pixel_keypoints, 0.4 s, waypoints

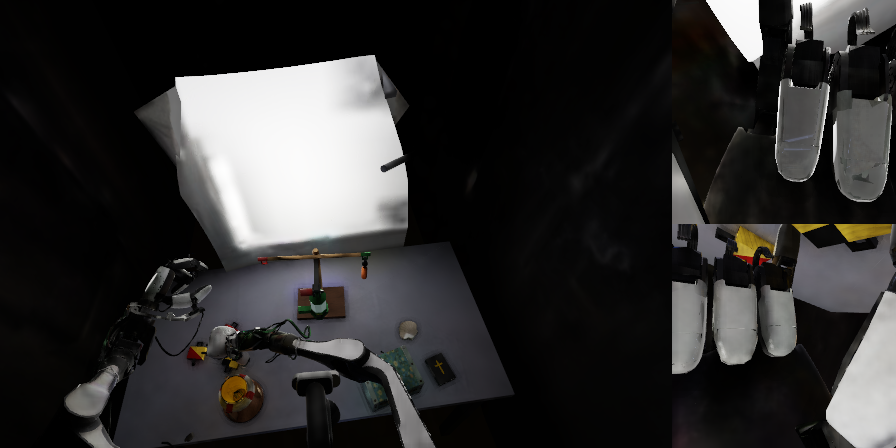R -340 440 1162, -11 93 36, 96 19 -19, 66, tips 41 113 69, 43 20 77, 27 72 3, 40 72 -13, 54 69 -27. L -350 145 947, 96 -26 14, -30 -85 44, 39, tips 29 -96 68, 27 -31 71, 28 -67 7, 43 -64 -4, 59 -60 -15. Camera 1175, -3 -65 -76

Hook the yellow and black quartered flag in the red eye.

R397656504384696504411708503t500500500i500500500 L324600500368564502371598498t500501500i500500500
